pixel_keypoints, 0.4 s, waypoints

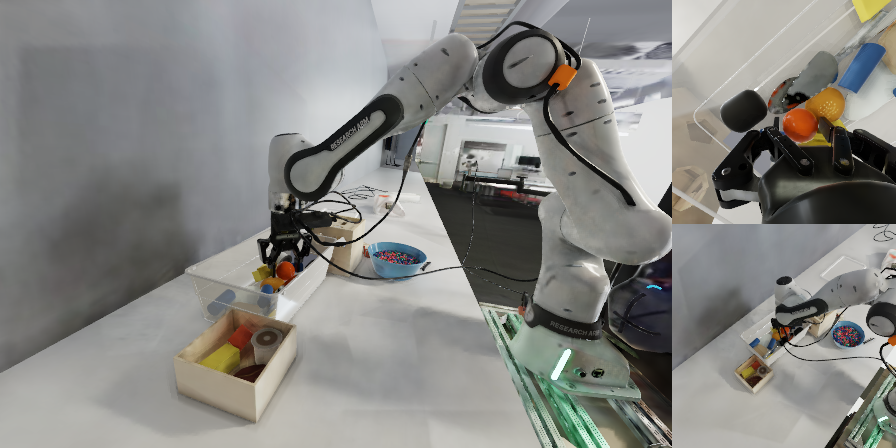R -135 126 709, -7 96 28, -84 9 -54, 63. Camera 366, 8 -96 -28

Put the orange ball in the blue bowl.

R452504499463565496437573502
